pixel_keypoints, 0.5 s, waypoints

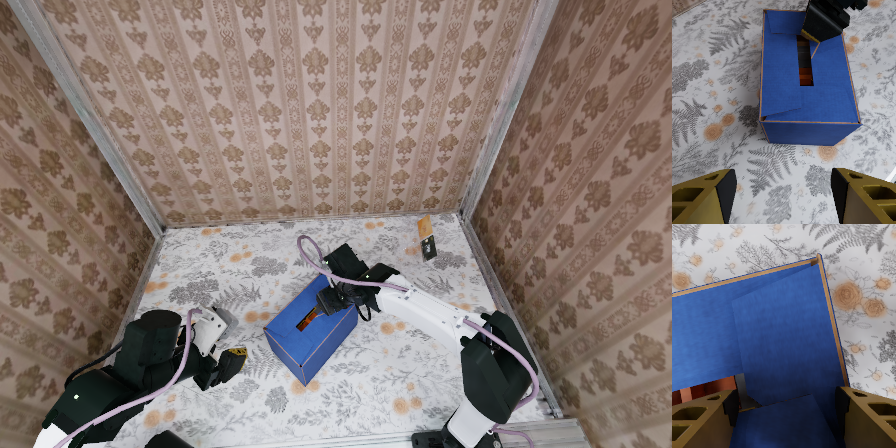R -1 186 832, -31 28 91, 81 -42 41, 57. L -212 242 642, 50 3 87, 76 48 -45, 57. Camera 896, -1 -67 -74

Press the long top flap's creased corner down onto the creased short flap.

R517591477489611481515586482 L341709501409699498384659503
